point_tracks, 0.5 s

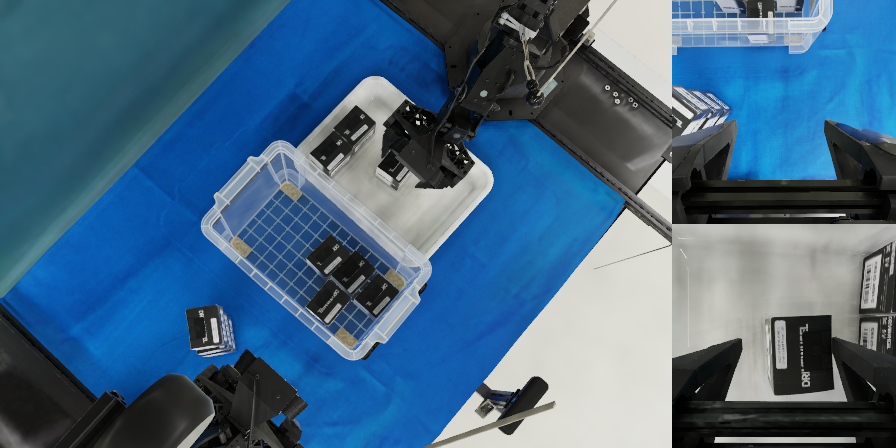R 113 -94 1214, -43 43 80, -74 -67 -3, 70. L -88 220 936, 33 -19 93, 75 65 -13, 69. Camera 1230, 0 -20 -98
0: (443.2, 128.7, 1.119)
1: (423.9, 185.5, 1.216)
2: (384.2, 149.1, 1.213)
10: (223.7, 438.6, 0.825)
11: (293.5, 419.3, 0.930)
12: (242.1, 372.1, 0.942)

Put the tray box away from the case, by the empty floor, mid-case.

0: (443.7, 129.3, 1.118)
1: (423.9, 186.5, 1.214)
2: (384.1, 150.0, 1.211)
10: (223.7, 438.7, 0.825)
11: (293.6, 419.6, 0.930)
12: (242.0, 372.1, 0.942)
